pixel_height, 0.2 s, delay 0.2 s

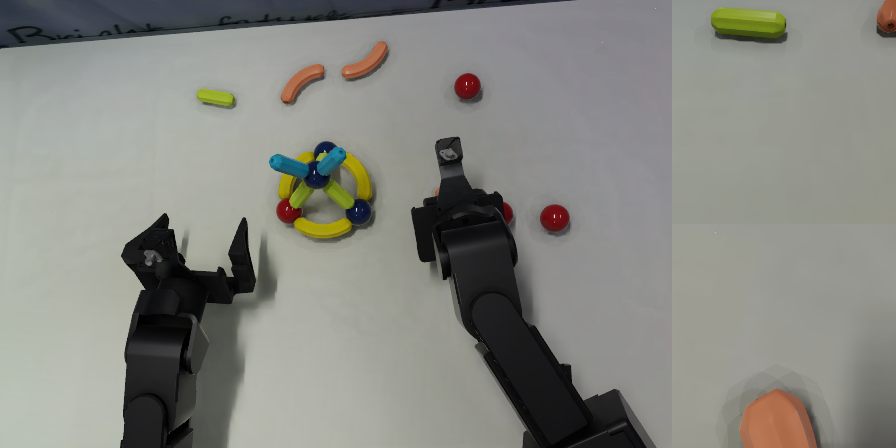R 54 736 200, -9 85 53, 99 0 16, 21. L -250 687 173, 7 38 92, 100 1 -8, 99. Camera 752, -12 96 24, 99 12 0

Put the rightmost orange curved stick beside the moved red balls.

R448206016500500500524 L202225066
